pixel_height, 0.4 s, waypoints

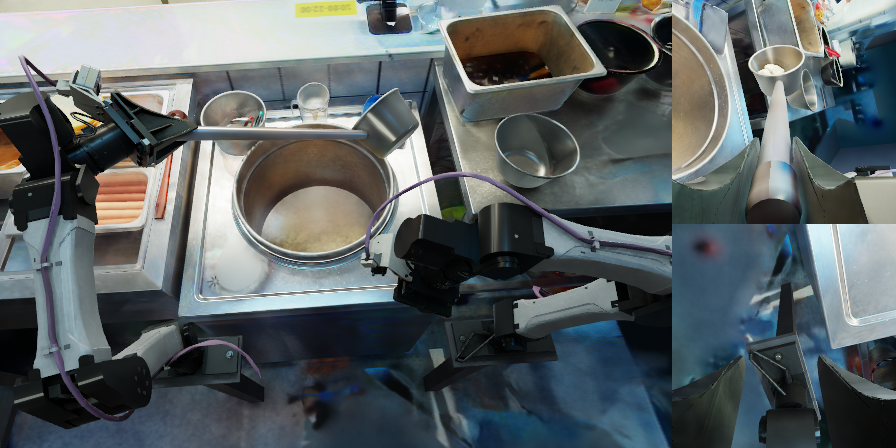R 146 678 224, -35 93 6, 20 1 98, 54. L -253 484 442, 62 17 76, 45 -88 -17, 25. Camera 1152, -1 88 48, 100 2 0

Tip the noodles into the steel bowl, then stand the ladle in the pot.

R424294475500500500501 L207110688499510494475
